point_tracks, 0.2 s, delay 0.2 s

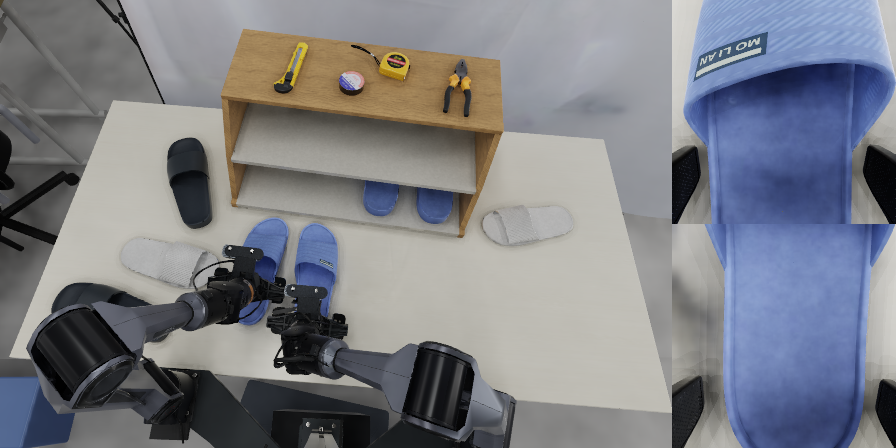R -57 205 868, 1 0 100, 99 11 -1, 99. L -183 129 894, 4 -2 100, 99 14 -3, 98. Camera 893, 3 -42 -91
0: (305.2, 332.2, 0.748)
1: (283.2, 314.1, 0.868)
2: (336.7, 320.1, 0.867)
10: (240.8, 290.7, 0.774)
11: (281.1, 284.7, 0.892)
12: (229.9, 277.0, 0.896)

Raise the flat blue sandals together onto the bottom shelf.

0: (305.8, 332.0, 0.749)
1: (299.3, 315.6, 0.869)
2: (321.8, 318.2, 0.869)
10: (240.5, 291.0, 0.776)
11: (268.7, 283.3, 0.895)
12: (241.5, 279.3, 0.897)
